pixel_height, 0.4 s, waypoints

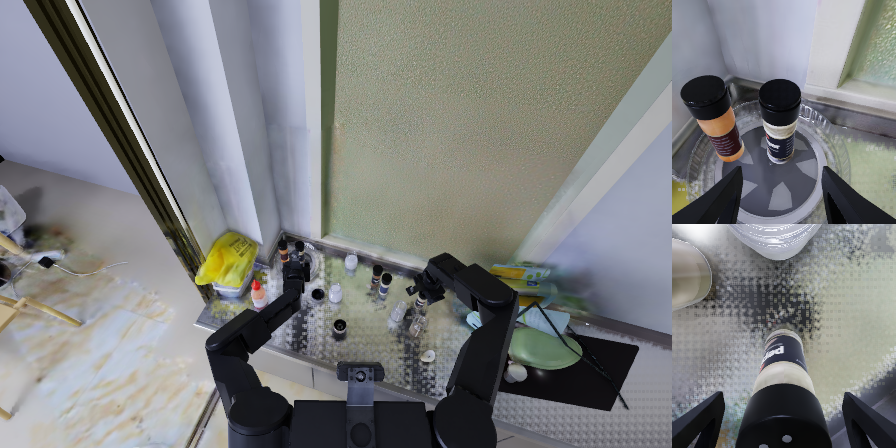R 375 1188 631, -6 100 -2, -40 -1 92, 74. L -118 1144 748, 1 40 92, 100 -1 0, 50. Camera 1275, 2 77 64, 100 -3 0

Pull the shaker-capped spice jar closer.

R424298069499499498495 L299262130500500500501
